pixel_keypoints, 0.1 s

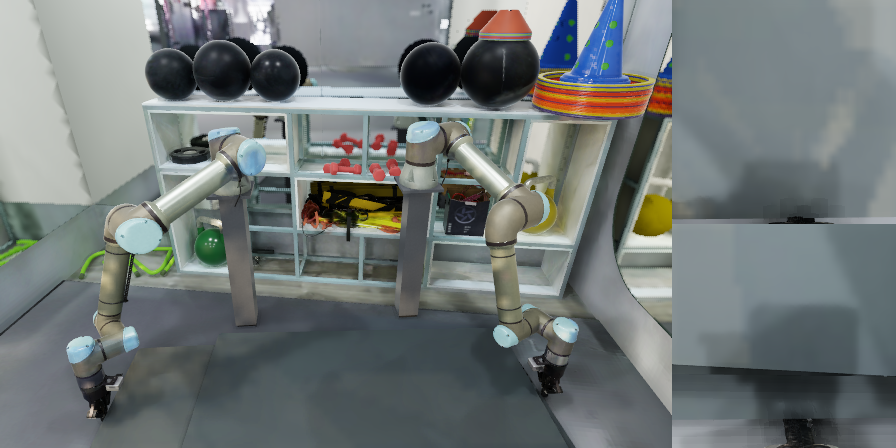R 759 616 1480, 0 89 45, -9 -45 89, 0. L -789 660 1386, 0 91 41, 9 40 -91, 0. Camera 349, 0 -89 -45

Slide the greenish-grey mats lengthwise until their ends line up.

R715716500709755500706749500 L267753493274796493276789493
